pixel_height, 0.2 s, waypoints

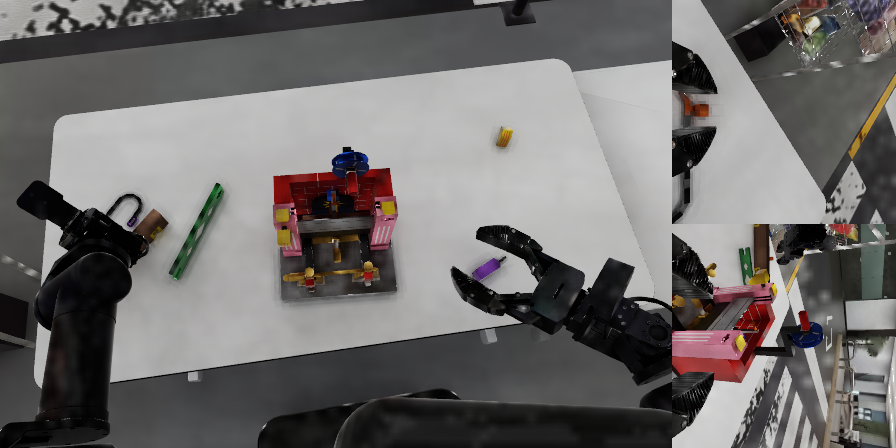R 196 675 212, -77 29 57, 60 -1 80, 65. L -500 862 321, -61 70 36, 51 0 86, 29. Camera 925, 0 93 36, 100 0 0

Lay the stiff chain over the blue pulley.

R468254250500500500501 L080230047500500500501
